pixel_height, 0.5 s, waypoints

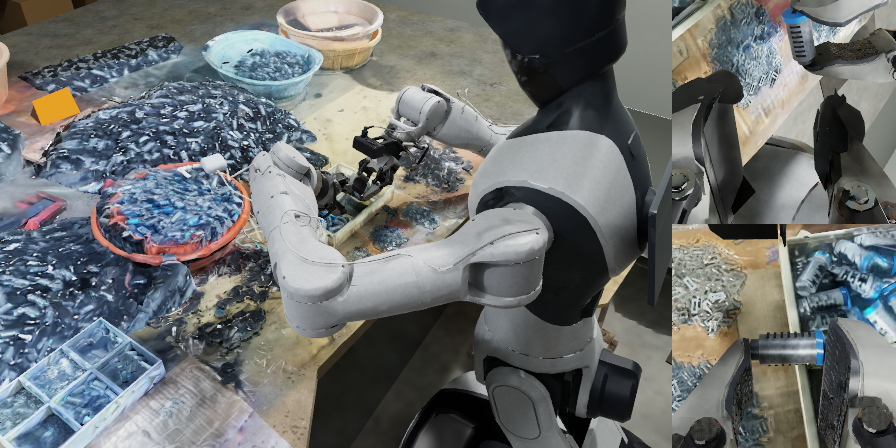R 61 810 1048, -57 64 -52, -68 -1 74, 28. L 24 785 1003, 52 66 55, 61 -73 30, 27. Camera 928, 0 65 76, 100 -1 0

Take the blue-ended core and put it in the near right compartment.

R369173111546490457473 L346202139558520523532
